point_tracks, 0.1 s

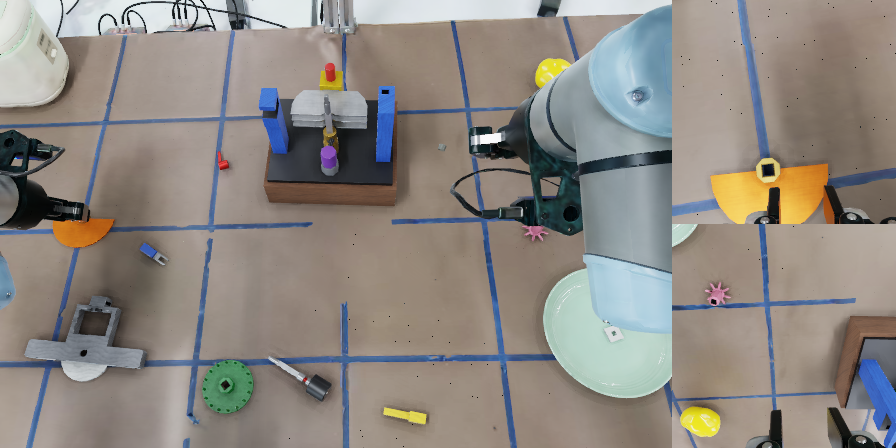R 209 -89 595, 4 0 100, -100 4 4, 33. L -444 -17 839, 9 9 99, 99 9 -10, 32. Camera 802, -5 -42 -91
0: (549.2, 130.7, 0.475)
1: (532.9, 148.5, 0.594)
2: (488.2, 150.7, 0.596)
10: (22.7, 204.8, 0.720)
11: (88.1, 215.3, 0.836)
12: (59.2, 212.6, 0.842)

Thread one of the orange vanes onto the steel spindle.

0: (549.2, 130.7, 0.475)
1: (533.2, 148.6, 0.594)
2: (487.9, 150.8, 0.596)
10: (9.0, 223.9, 0.727)
11: (74.5, 230.3, 0.845)
12: (45.3, 229.4, 0.848)
